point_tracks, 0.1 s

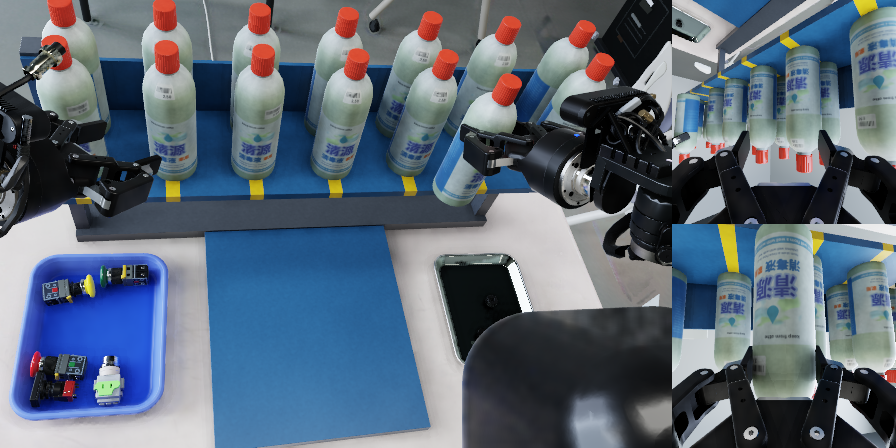R 186 -117 750, -41 -42 81, -91 21 -36, 58. L -219 -80 638, 38 -29 88, -83 -53 19, 72. Camera 994, 17 -55 -82
0: (554.8, 162.0, 0.653)
1: (512.1, 124.3, 0.764)
2: (459.9, 133.9, 0.736)
10: (33.6, 172.3, 0.533)
11: (94.3, 125.7, 0.647)
12: (161.1, 169.9, 0.629)

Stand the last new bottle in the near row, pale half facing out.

0: (558.0, 141.4, 0.658)
1: (521.1, 107.7, 0.768)
2: (476.4, 111.1, 0.750)
10: (33.7, 172.3, 0.533)
11: (93.9, 125.4, 0.647)
12: (161.7, 170.1, 0.629)
